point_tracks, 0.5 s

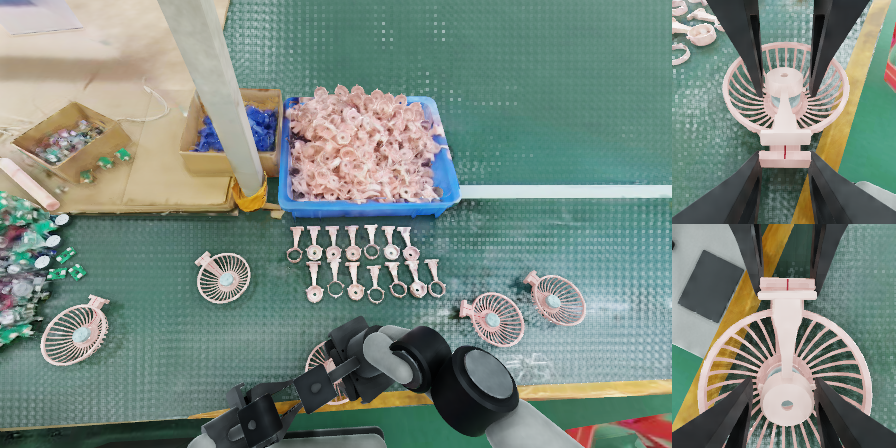R 2 240 470, -44 58 69, -48 -80 37, 39. L -63 268 453, 75 -16 64, 48 80 -37, 29. Camera 553, 5 -45 -89
0: (375.6, 349.6, 0.388)
1: (345.7, 387.7, 0.460)
2: (328.5, 352.4, 0.481)
10: (220.4, 441.8, 0.376)
11: (303.4, 408.8, 0.444)
12: (290.1, 377.5, 0.462)

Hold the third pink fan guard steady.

0: (406.2, 333.5, 0.343)
1: (373.2, 389.8, 0.409)
2: (342.5, 330.8, 0.442)
10: (209.8, 449.8, 0.362)
11: (299.4, 420.0, 0.428)
12: (281.7, 377.2, 0.451)
